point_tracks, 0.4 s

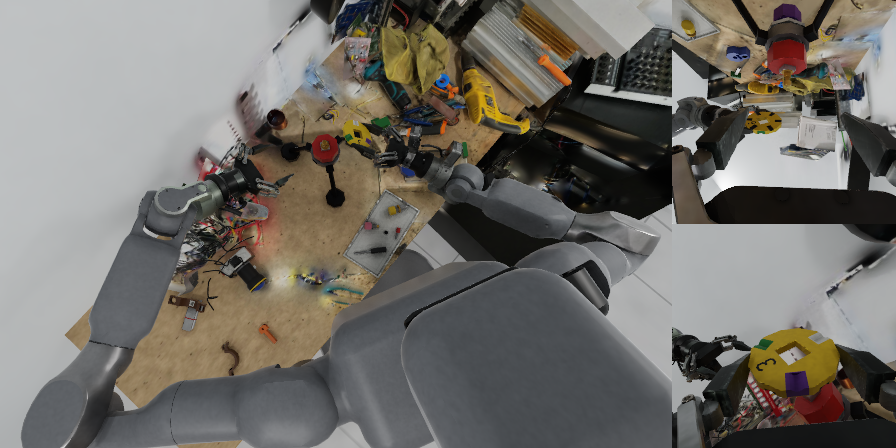R 55 -222 867, -92 -40 -7, 28 -76 58, 81. L -132 -156 852, 65 -44 61, -59 -81 5, 87. Camera 1094, 0 -12 -99
0: (401.6, 154.5, 0.876)
1: (352.9, 147.6, 0.838)
2: (363.0, 122.6, 0.896)
10: (241.7, 178.2, 0.778)
11: (269.2, 142.9, 0.854)
12: (294.8, 177.8, 0.849)

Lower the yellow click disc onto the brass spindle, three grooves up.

0: (387.5, 150.5, 0.872)
1: (338.4, 145.0, 0.872)
2: (346.2, 127.0, 0.894)
10: (240.2, 178.7, 0.779)
11: (267.4, 143.3, 0.855)
12: (293.3, 178.4, 0.850)
